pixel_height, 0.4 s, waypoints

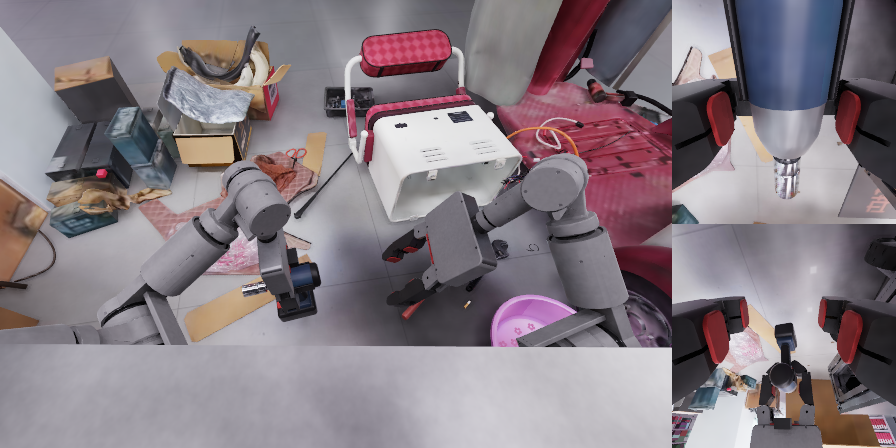R 157 731 328, -45 90 0, 0 0 -100, 106. L -126 788 321, 4 100 0, 18 -1 -98, 18. Base. Camera 1067, 0 82 57, 100 0 0

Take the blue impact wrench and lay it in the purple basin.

R393278335 L292286285496457487491 B500500500
